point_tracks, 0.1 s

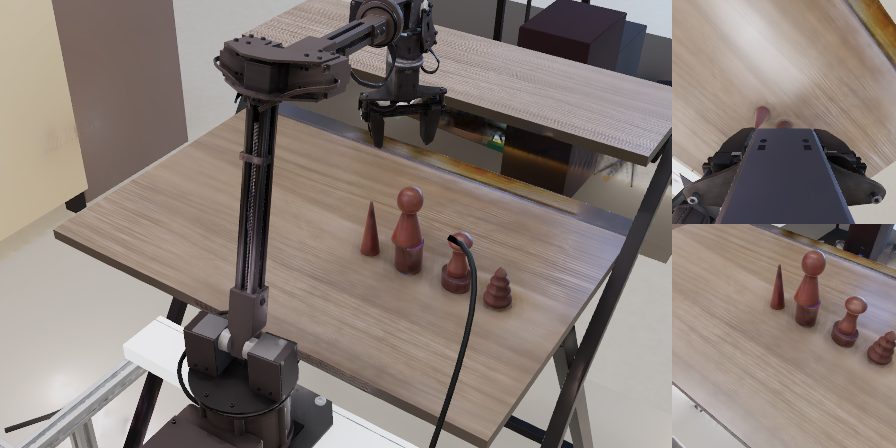R 78 -107 1049, -1 81 59, 98 -10 15, 49. Camera 680, 0 -81 -59
0: (407.1, 40.1, 0.978)
1: (373.3, 136.4, 1.044)
2: (430.0, 131.3, 1.054)

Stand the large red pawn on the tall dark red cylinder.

done
